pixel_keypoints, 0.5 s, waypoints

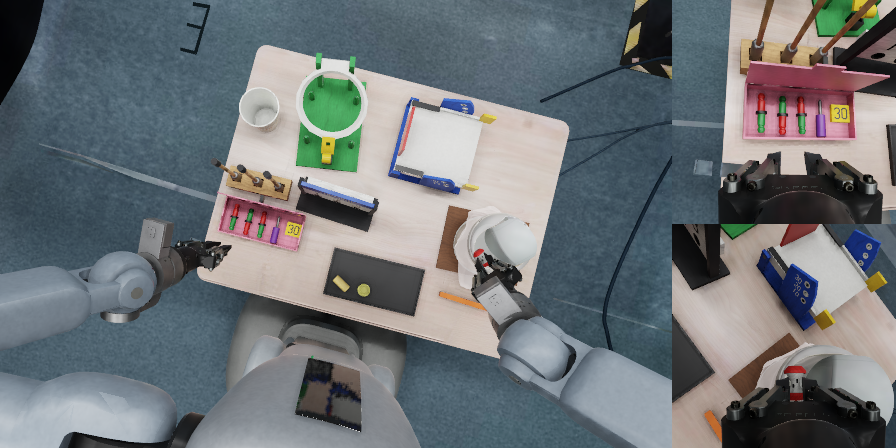R 297 69 947, 4 -40 91, 76 -59 -29, 13. L -244 47 1009, 31 -14 94, 93 24 -27, 26. Camera 1138, 0 -5 -100

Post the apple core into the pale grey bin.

R668596517648553511657545515 L355550500398538499378529501
